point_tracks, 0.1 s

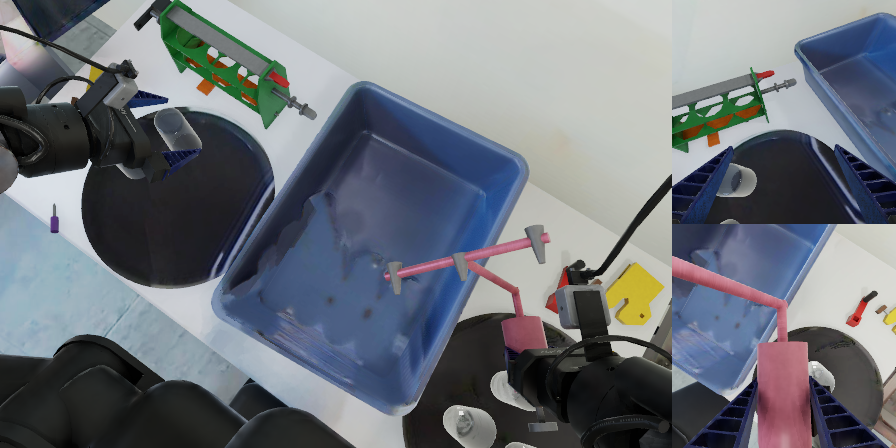R 244 159 609, -10 -11 99, 99 -3 10, 49. L -246 -154 752, 67 -27 69, 56 80 -22, 103. Camera 935, 0 -27 -96
0: (587.0, 394.1, 0.490)
1: (502.2, 351.4, 0.605)
2: (554.7, 348.6, 0.612)
10: (101.6, 136.4, 0.669)
11: (198.3, 155.5, 0.738)
12: (160.0, 95.9, 0.765)

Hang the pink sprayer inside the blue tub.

0: (584.0, 392.1, 0.494)
1: (515.5, 350.2, 0.612)
2: (535.2, 349.4, 0.615)
